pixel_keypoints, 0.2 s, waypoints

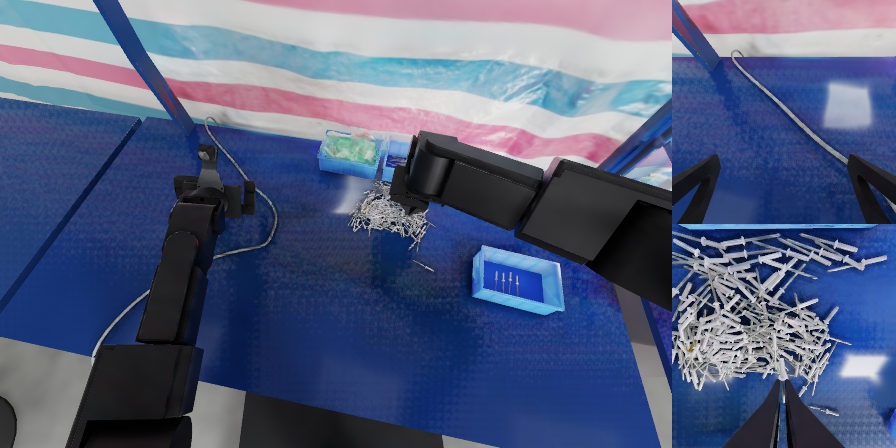R 152 -29 624, -2 51 86, 97 23 -12, 4. L -236 -85 634, -6 -48 88, 99 7 11, 99. Base. Camera 584, 1 -50 -86

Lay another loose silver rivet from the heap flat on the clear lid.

R589424498570478498578481499 L372477500 B500500500
